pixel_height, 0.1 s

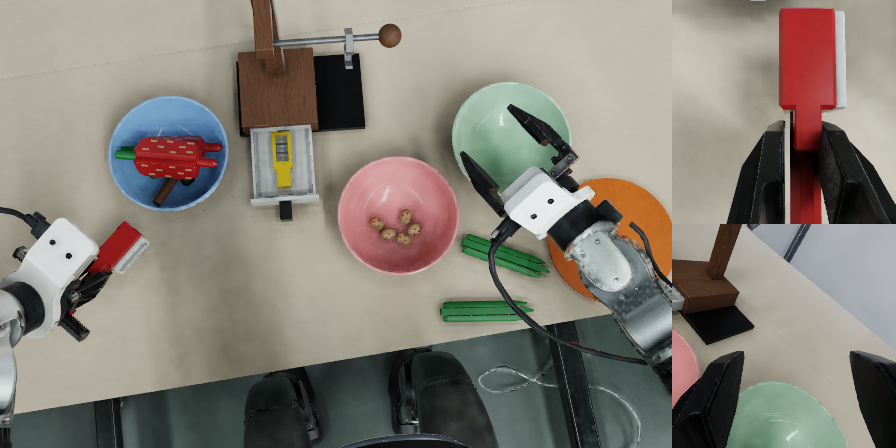R 156 678 216, -59 18 79, 65 -48 59, 60. L -257 763 93, 35 84 42, 78 -1 -63, 15. Camera 816, 0 98 19, 100 0 0

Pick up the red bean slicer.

R492138138500500500501 L099269058501500498485
